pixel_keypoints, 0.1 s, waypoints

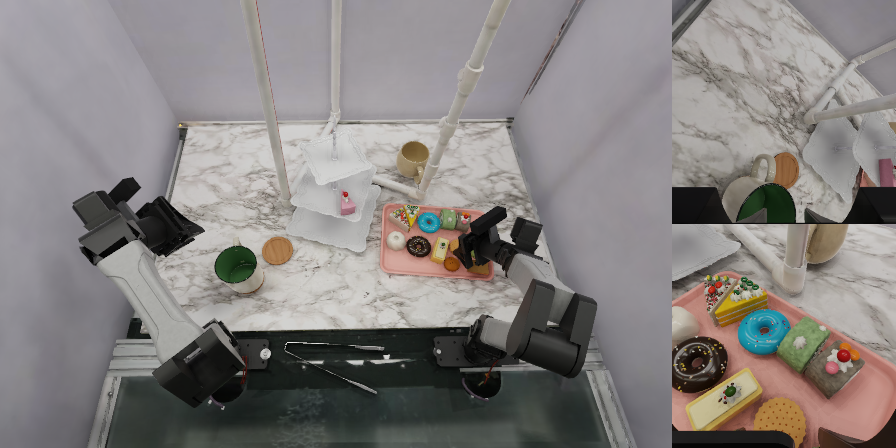R 359 67 1027, -42 -29 86, 84 -48 25, 63. L -308 24 809, 22 -26 94, 77 -55 -33, 32. Camera 961, 0 -49 -87

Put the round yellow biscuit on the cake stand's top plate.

R659560517615546516634526514 L324544499369506498352527501
